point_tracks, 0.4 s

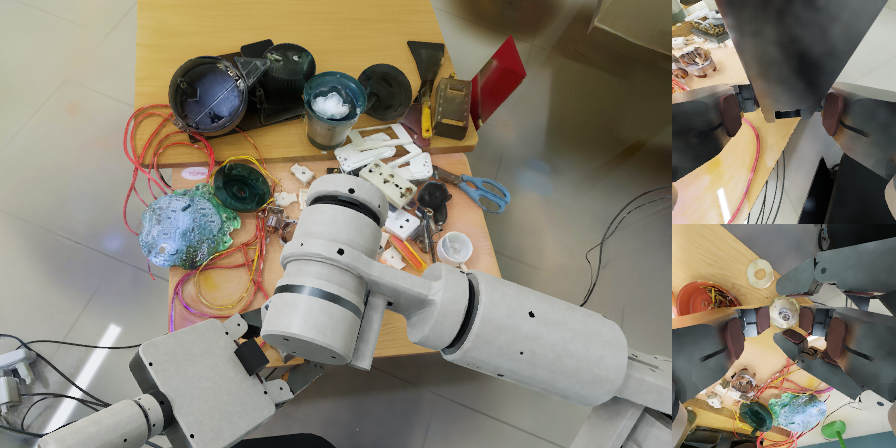R -43 176 780, -12 43 89, -76 54 -36, 42. L -43 180 782, 56 -12 82, 58 76 -28, 59. Base. Camera 813, 12 -43 -90
0: (315.5, 312.8, 0.673)
1: (324.1, 320.5, 0.791)
2: (294.3, 344.5, 0.769)
10: (259.0, 360.6, 0.683)
11: (323.7, 354.7, 0.770)
12: (296.2, 314.6, 0.793)
base: (0.000, 0.000, 0.000)

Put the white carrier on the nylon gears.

0: (315.6, 312.6, 0.673)
1: (327.6, 317.6, 0.794)
2: (290.7, 347.2, 0.766)
10: (259.1, 360.6, 0.683)
11: (323.7, 354.6, 0.770)
12: (296.3, 314.7, 0.793)
base: (0.000, 0.000, -0.001)
